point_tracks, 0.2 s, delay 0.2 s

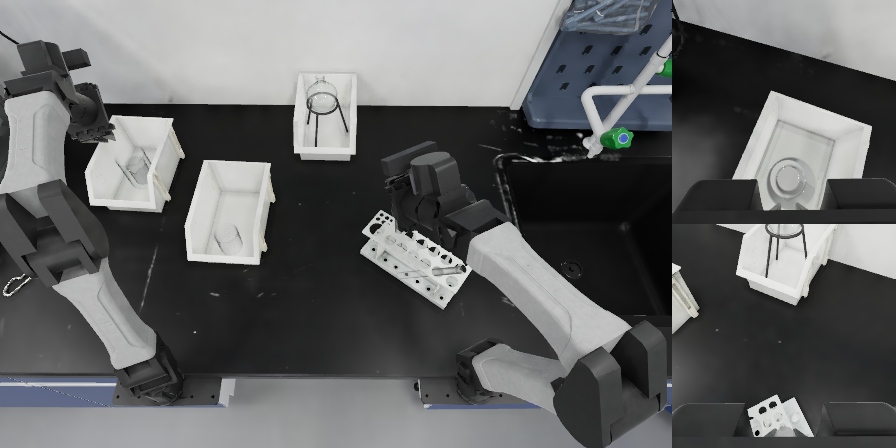R 123 -21 809, -32 -27 91, 90 -38 20, 12. L -482 -182 869, -15 -12 98, 95 -27 11, 13. Camera 827, 0 -52 -86
0: (430.5, 230.4, 0.700)
1: (391.4, 216.4, 0.806)
2: (405.5, 210.3, 0.812)
10: (82.9, 132.5, 0.751)
11: (116.5, 136.4, 0.871)
12: (100.9, 140.3, 0.867)

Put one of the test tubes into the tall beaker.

0: (430.9, 223.3, 0.685)
1: (394.1, 210.2, 0.793)
2: (403.0, 206.4, 0.798)
10: (82.9, 132.5, 0.751)
11: (116.7, 136.3, 0.871)
12: (100.7, 140.3, 0.867)
